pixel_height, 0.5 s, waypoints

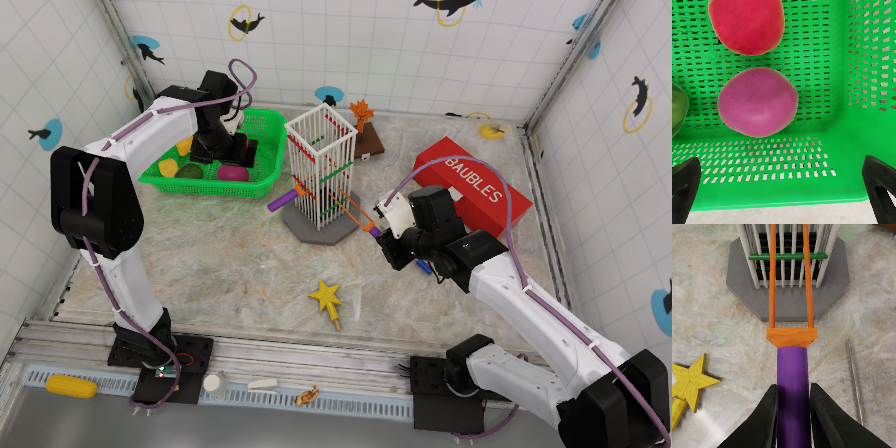R 113 680 383, -43 75 51, 77 0 64, 18. L -227 694 591, 4 95 31, 99 0 -11, 94. Camera 829, 2 85 52, 100 -2 0

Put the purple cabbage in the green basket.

R383238149500500500482 L236165189520537488481
